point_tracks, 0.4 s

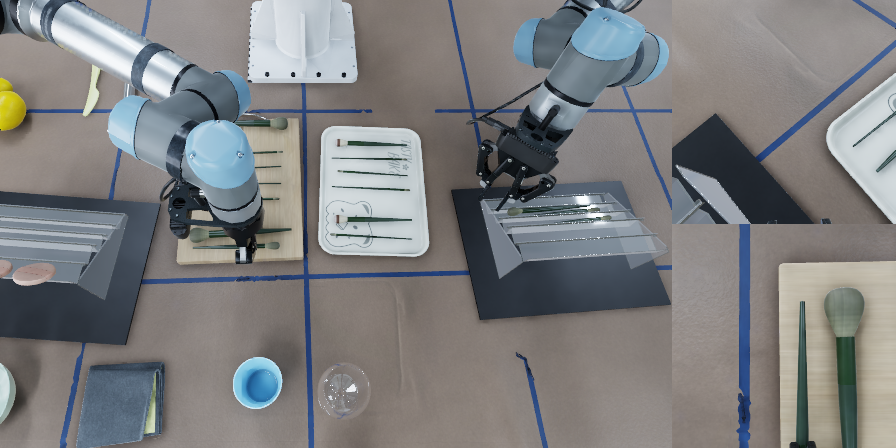R -158 37 799, -6 41 91, -5 -91 41, 8. L 280 -45 776, -26 68 69, -80 -55 25, 33. Camera 808, 6 -41 -91
0: (241.1, 216.6, 0.690)
1: (250.0, 251.3, 0.793)
2: (250.5, 237.2, 0.805)
10: (530.2, 145.5, 0.693)
11: (479.3, 191.3, 0.782)
12: (505.2, 207.1, 0.769)

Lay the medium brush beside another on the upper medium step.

0: (241.0, 216.8, 0.689)
1: (250.0, 249.4, 0.795)
2: (250.4, 239.2, 0.803)
10: (497.1, 129.0, 0.622)
11: (431.9, 169.7, 0.706)
12: (458.0, 181.4, 0.722)
